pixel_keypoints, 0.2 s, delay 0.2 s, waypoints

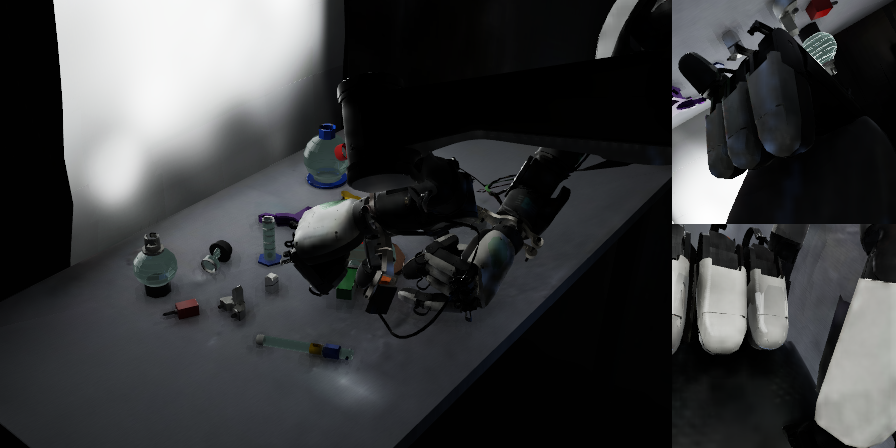R 103 83 1229, -63 57 52, 18 -54 82, 32, tips 43 102 69, 46 45 74, 27 74 5, 40 74 -9, 51 73 -27. L 9 76 1214, 9 19 98, -99 -3 10, 34, tips 35 -103 70, 35 -43 71, 12 -75 5, 24 -76 -10, 38 -77 -26. Camera 737, 0 -86 -51

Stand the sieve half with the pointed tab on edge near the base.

R633516499571607498575570501t500499500i500501500 L498555490485573491529575490t500501500i500500500
